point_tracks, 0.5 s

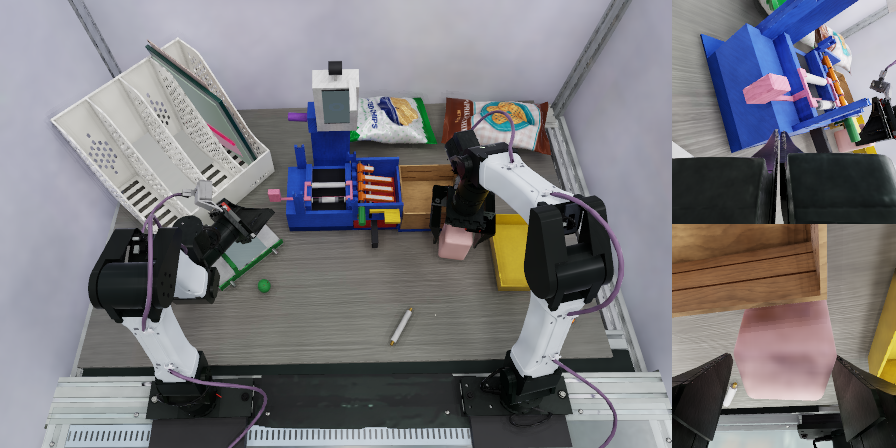R 262 32 1001, 1 46 89, 99 14 -8, 80. L -151 -27 1000, 56 -68 47, 54 -13 -83, 0. Camera 964, -2 -49 -87
0: (468.6, 212.5, 0.895)
1: (432.2, 235.5, 1.005)
2: (478.1, 241.7, 0.997)
10: (230.6, 250.6, 0.944)
11: (268.9, 211.0, 0.992)
12: (265.2, 212.4, 1.009)

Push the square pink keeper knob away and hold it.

0: (472.2, 203.1, 0.843)
1: (435.7, 231.4, 0.951)
2: (480.7, 233.3, 0.947)
10: (230.6, 250.5, 0.944)
11: (268.9, 210.9, 0.992)
12: (265.1, 212.3, 1.009)
